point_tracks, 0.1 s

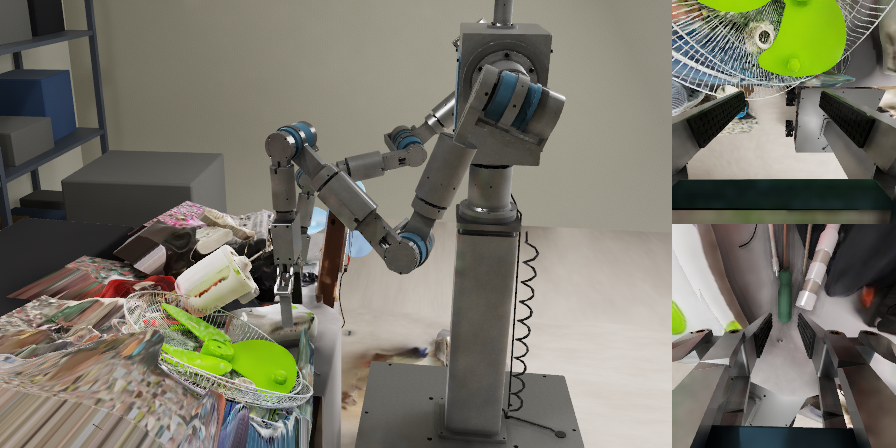R -136 230 2008, -19 97 15, -26 -20 94, 35. L -88 189 1493, 5 94 34, 13 -34 93, 92. Camera 948, 0 -94 -34
0: (294.2, 265.8, 1.989)
1: (288.3, 311.0, 1.982)
2: (284.3, 304.8, 2.034)
10: (288.9, 262.3, 1.452)
11: (298.0, 304.3, 1.545)
12: (287.5, 329.7, 1.441)

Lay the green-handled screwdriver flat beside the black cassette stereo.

0: (293.8, 267.6, 1.989)
1: (287.8, 312.7, 1.982)
2: (283.9, 306.7, 2.033)
10: (289.5, 263.1, 1.450)
11: (298.5, 305.1, 1.543)
12: (288.1, 330.6, 1.439)
